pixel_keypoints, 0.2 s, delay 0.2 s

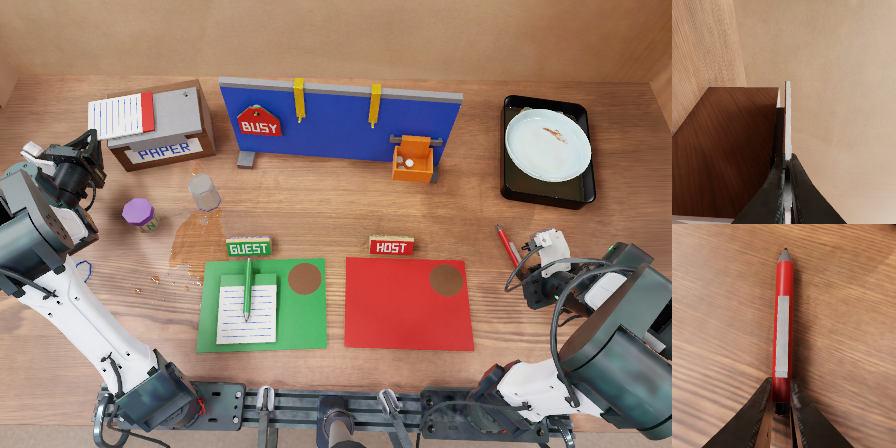R 366 95 832, -19 -15 97, 96 -25 15, 12. L -485 -174 853, 11 -86 50, 2 -50 -87, 5. Camera 799, 1 -45 -89

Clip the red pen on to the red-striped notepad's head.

R738579424688547435698541430 L225436430253357446258368440
